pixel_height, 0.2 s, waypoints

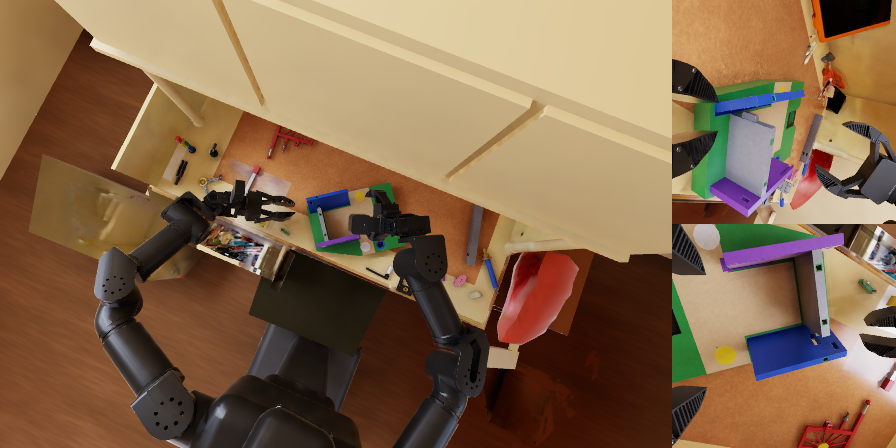R 96 986 150, -34 90 27, 1 -28 96, 93. L -140 1053 170, 95 32 -3, 6 -25 -97, 26. Camera 1126, 0 99 12, 100 0 0

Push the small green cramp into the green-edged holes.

R366212140500500500501 L288211071507514507501
